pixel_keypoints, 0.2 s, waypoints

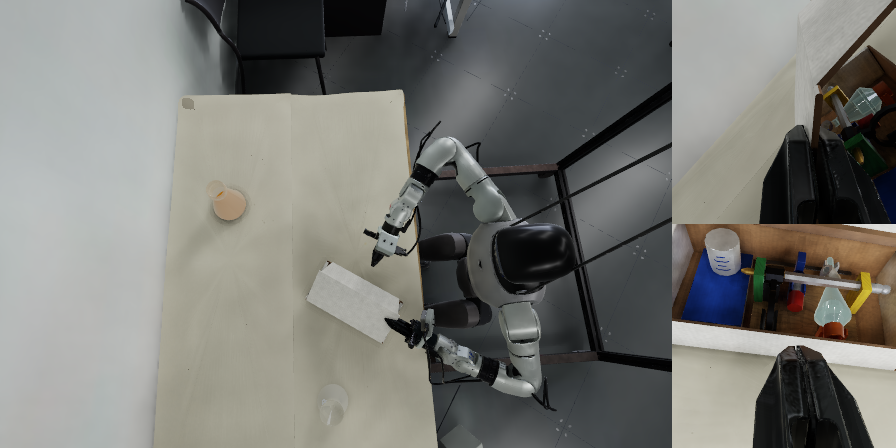R 107 109 1031, -39 86 33, -91 -42 1, 0. L 143 259 989, -88 -46 13, 36 -45 81, 2. Camera 1143, 0 -25 -97

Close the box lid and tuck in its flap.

R560501498544559489537553491 L594669517555634515554639520
